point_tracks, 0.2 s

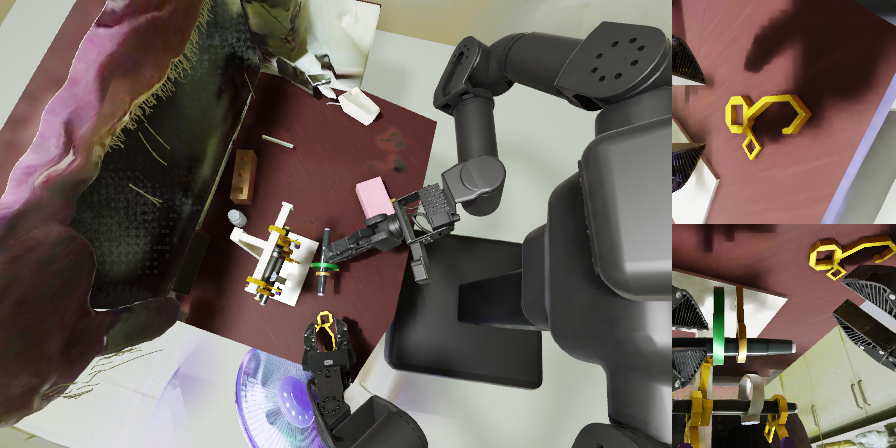R -15 69 748, -84 40 37, -49 -27 -83, 14. L -24 229 761, -9 -37 92, -99 14 -4, 47. Camera 859, 0 -26 -97
0: (377.3, 234.2, 0.704)
1: (333.1, 256.8, 0.762)
2: (325.2, 253.8, 0.734)
10: (329.4, 366.7, 0.650)
11: (310.6, 328.4, 0.759)
12: (340.1, 323.8, 0.762)

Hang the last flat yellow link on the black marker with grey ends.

0: (377.3, 234.2, 0.704)
1: (331.5, 256.2, 0.756)
2: (326.9, 254.5, 0.740)
10: (329.2, 365.0, 0.657)
11: (310.3, 327.3, 0.766)
12: (340.0, 322.7, 0.769)
